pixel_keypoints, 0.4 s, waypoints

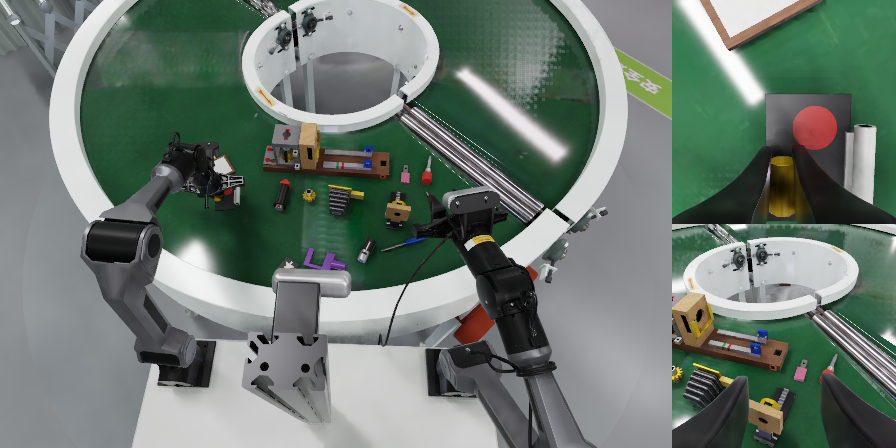R 200 -47 740, -19 -64 75, 98 -19 9, 42. L -298 -77 1015, 0 26 97, 100 -9 3, 13. Camera 921, 1 -47 -88

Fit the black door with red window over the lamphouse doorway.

R637527499590468500625457501 L381431495394458496386462493
